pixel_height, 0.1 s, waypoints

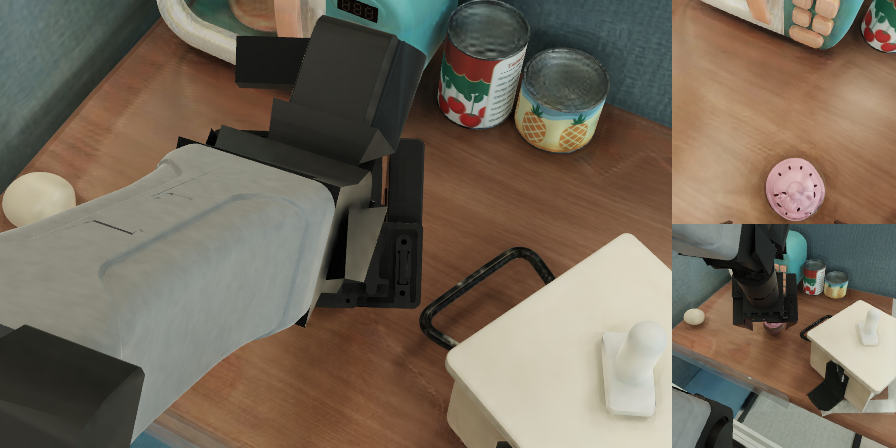R -13 563 325, 0 82 57, 100 2 -2, 74. Camera 609, 0 83 55, 100 0 0

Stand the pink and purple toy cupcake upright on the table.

R328236106508498497499
